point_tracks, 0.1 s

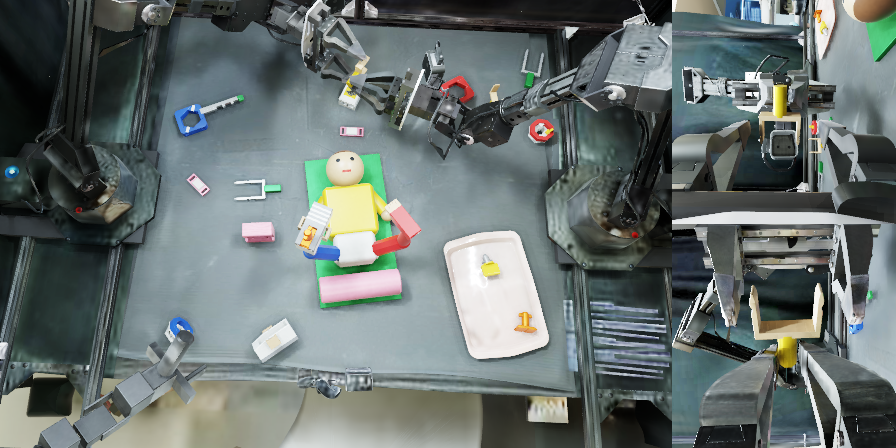R 35 -251 871, -92 -40 6, -6 28 96, 11. L 39 -280 884, 84 54 -11, -6 29 95, 64. Camera 909, 1 -28 -96
0: (418.6, 107.9, 0.864)
1: (356.5, 77.1, 0.856)
2: (354.8, 86.8, 0.886)
10: (302.2, 34.7, 0.897)
11: (355.4, 81.1, 0.924)
12: (360.1, 53.0, 0.844)

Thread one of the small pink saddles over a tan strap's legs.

0: (418.6, 108.0, 0.864)
1: (356.2, 78.9, 0.861)
2: (355.1, 85.2, 0.880)
10: (301.2, 32.2, 0.894)
11: (355.0, 78.5, 0.920)
12: (359.1, 49.9, 0.839)
